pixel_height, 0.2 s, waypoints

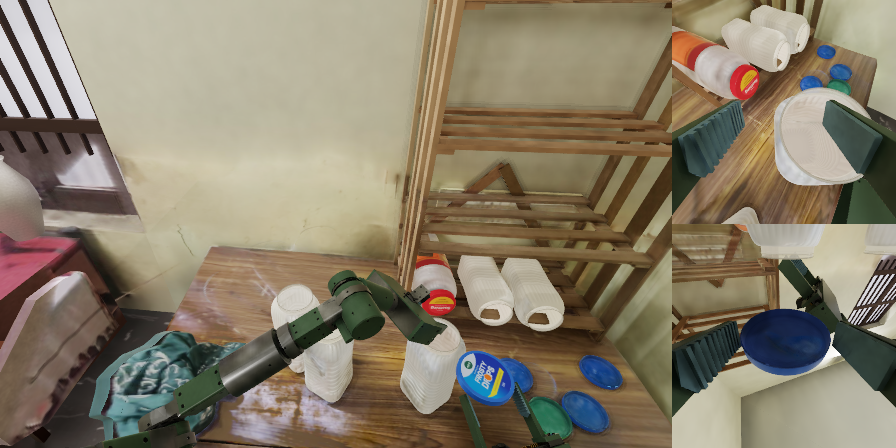R 254 535 280, -20 -35 91, -98 1 -22, 85. L 198 557 470, 66 67 34, 47 -1 -88, 71. Base. Camera 806, 0 56 83, 100 1 0

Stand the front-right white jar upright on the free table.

R491398271500500500489 L423311272500500500514 B500500500
